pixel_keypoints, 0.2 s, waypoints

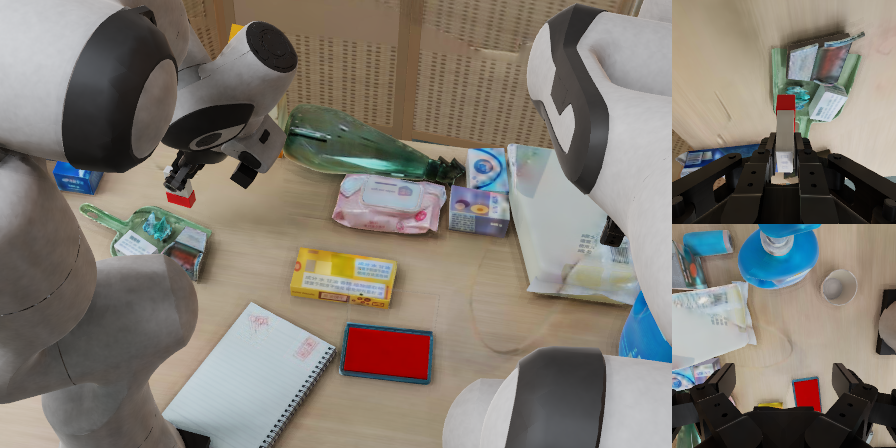R 312 -17 941, -1 64 77, -27 74 -61, 85. L -226 -68 1190, -47 40 79, -34 74 -58, 14. Camera 1041, 0 -62 -79

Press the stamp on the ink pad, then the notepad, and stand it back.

L360325527330393530337379522
